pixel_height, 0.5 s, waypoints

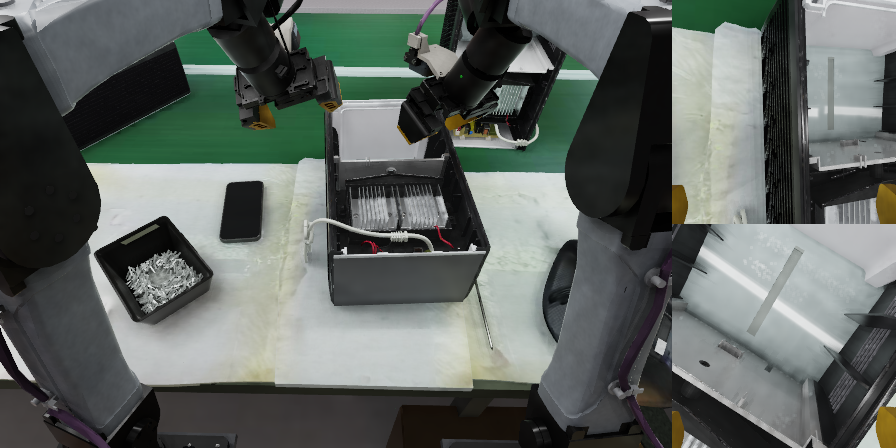R 145 373 522, -29 92 25, 82 10 56, 80. L -55 330 504, 27 87 42, 95 -31 1, 80. Camera 546, 0 75 66, 100 1 0

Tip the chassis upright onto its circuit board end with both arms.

R452119179492563484501 L331127169486500539499
